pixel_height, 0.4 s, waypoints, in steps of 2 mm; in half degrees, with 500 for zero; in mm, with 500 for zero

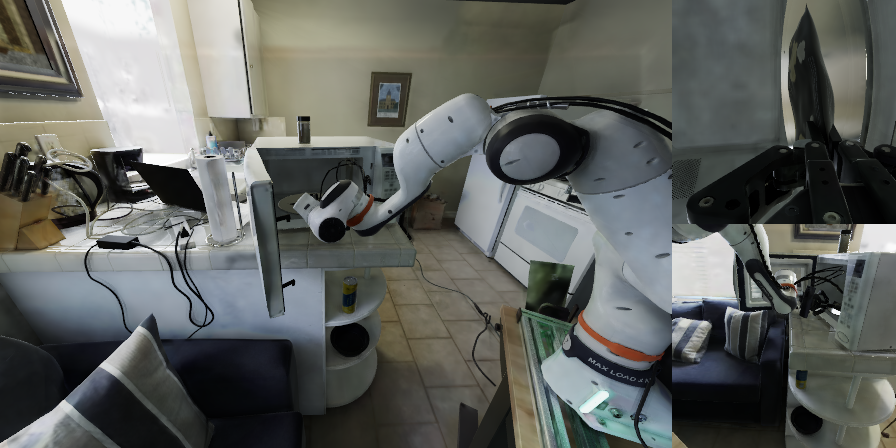R -88 325 861, -25 19 95, 5 98 -19, 6. Camera 982, 1 41 91, 100 -2 0

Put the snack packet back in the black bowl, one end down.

R312208329501500500494
